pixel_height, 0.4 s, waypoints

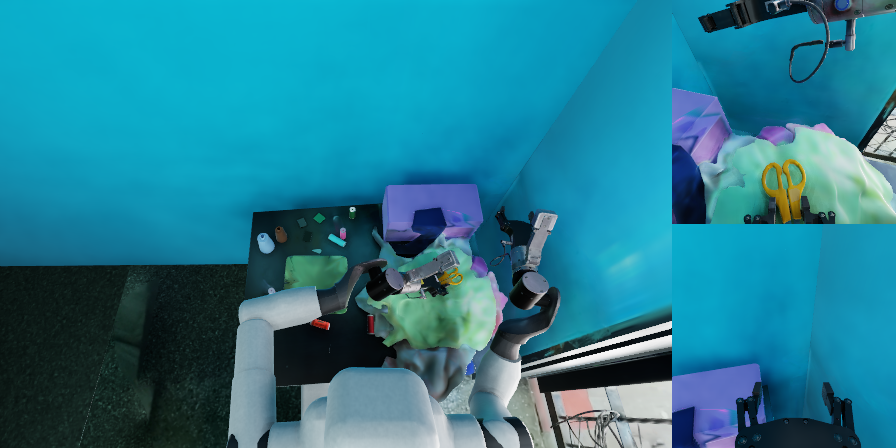R 485 906 475, 22 26 94, 97 0 -22, 71. L 291 1044 331, 75 61 24, 30 0 -95, 31. Camera 1198, -2 90 45, 100 2 0

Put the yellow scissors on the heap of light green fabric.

R517214292500500500500 L441281144500500500477
